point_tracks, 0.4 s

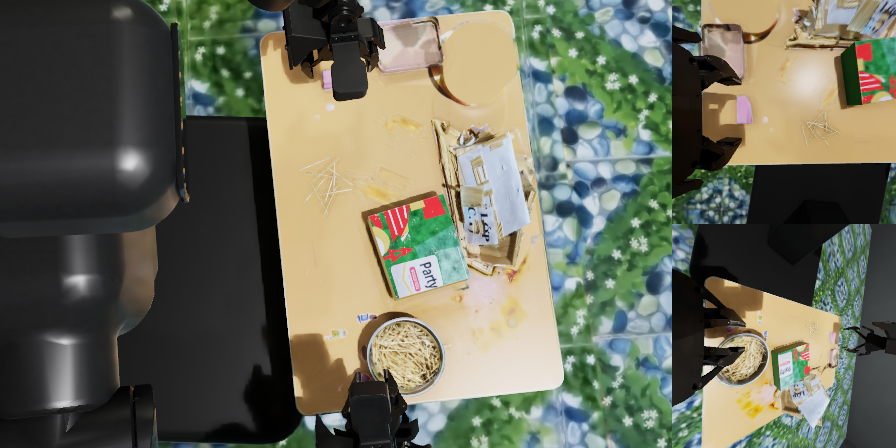R 54 227 1220, 0 -54 84, 99 -12 -8, 31. L 6 -243 1330, 2 33 94, -99 12 -2, 82. Camera 1331, 0 -16 -99
0: (377.3, 446.0, 1.119)
1: (355.9, 384.3, 1.222)
2: (391.3, 380.4, 1.218)
10: (338.7, 26.0, 1.216)
11: (307.2, 72.0, 1.328)
12: (372.2, 64.5, 1.331)

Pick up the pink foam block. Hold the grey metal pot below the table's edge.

0: (374.5, 423.2, 1.159)
1: (354.5, 365.0, 1.262)
2: (387.8, 361.4, 1.258)
10: (339.6, 32.4, 1.252)
11: (309.2, 77.4, 1.364)
12: (372.3, 69.3, 1.367)
